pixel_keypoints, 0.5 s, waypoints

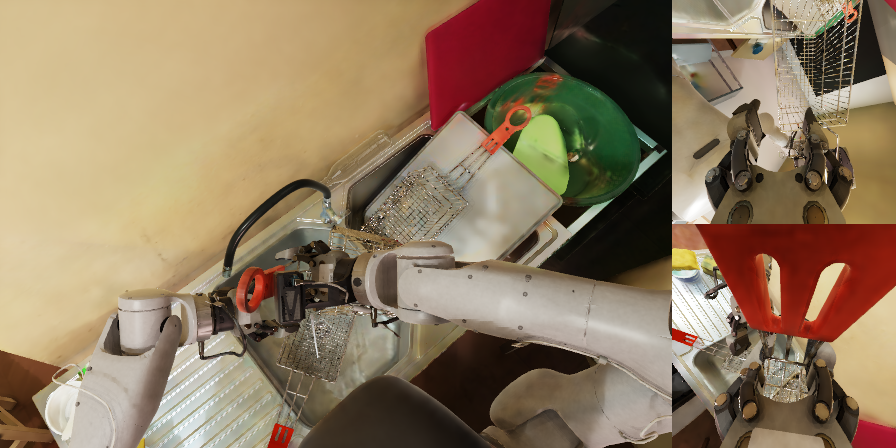R -81 80 799, -82 2 57, -4 -100 -3, 53. L -77 142 888, 89 -5 46, -1 -100 -9, 55. Camera 1305, 0 -40 -91

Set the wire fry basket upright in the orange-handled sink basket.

R510580495449591494447559495 L391634501457592503458650502
